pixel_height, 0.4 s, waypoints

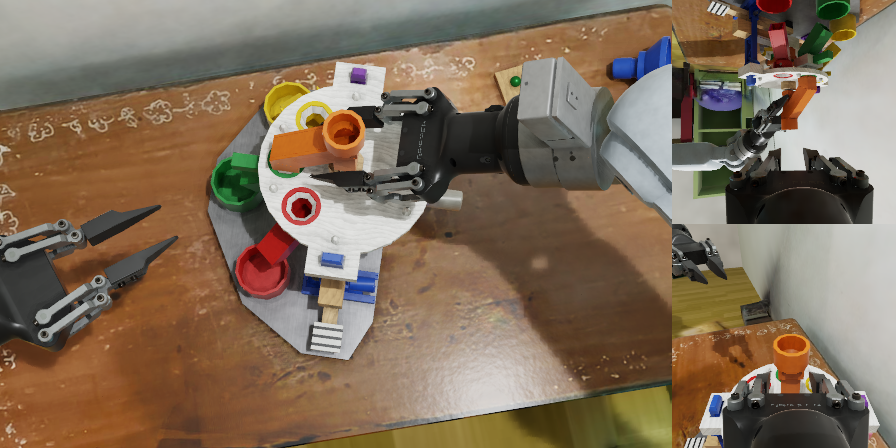R -23 682 226, -85 52 13, 15 0 99, 47. L -151 599 138, 85 14 50, -51 0 86, 27. Camera 864, -2 97 23, 100 2 0

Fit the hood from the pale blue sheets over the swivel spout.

R371148209500500501501 L156228264500500500501
